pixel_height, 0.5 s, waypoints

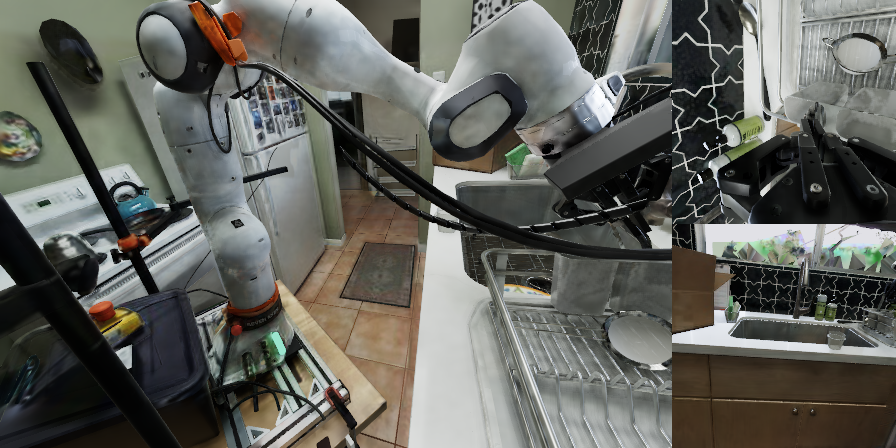R 397 218 338, 60 79 -15, -76 62 20, 8. Camera 410, -5 44 90, 99 13 0

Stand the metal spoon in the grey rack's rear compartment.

R634225191499500501527
